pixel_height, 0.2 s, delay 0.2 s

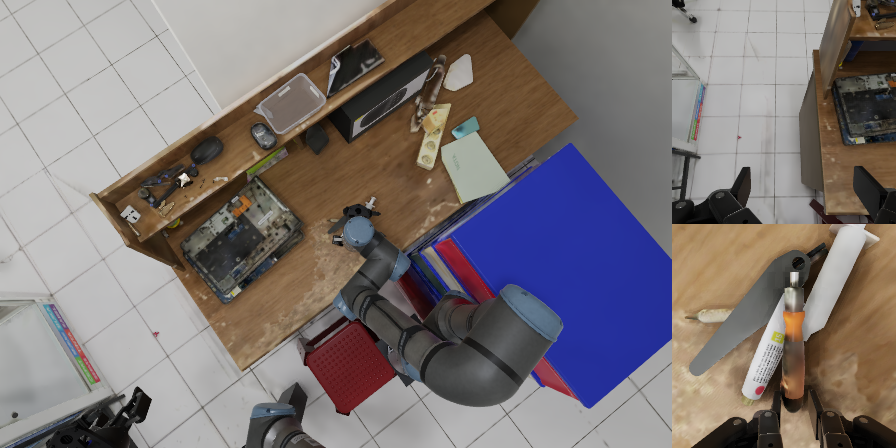R 60 1324 149, 0 100 0, 100 0 -10, 27. L -455 925 -236, -26 88 40, 81 -3 59, 87. Camera 1345, 0 99 16, 100 0 0

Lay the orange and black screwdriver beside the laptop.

R353245019500500500473
